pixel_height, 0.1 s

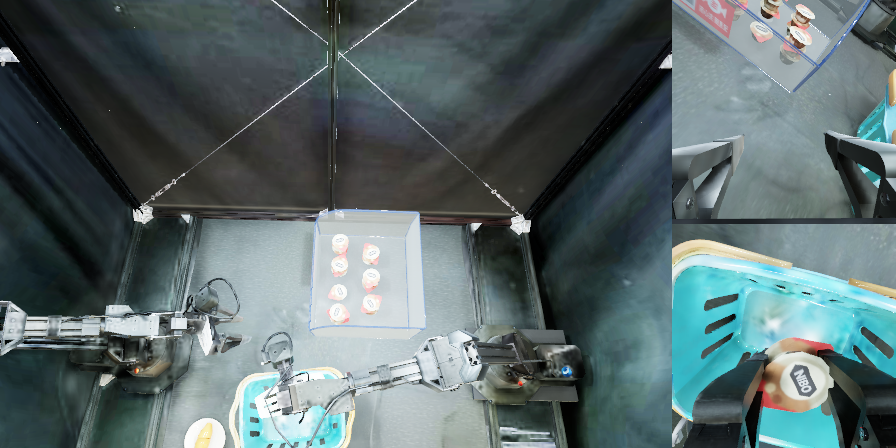R -92 1090 108, -16 98 12, 93 11 35, 30. L -220 1123 276, 84 53 13, 40 -43 -81, 62. Camera 1238, 1 89 46, 100 -1 0

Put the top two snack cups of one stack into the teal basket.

R287397156500500503494 L242328115
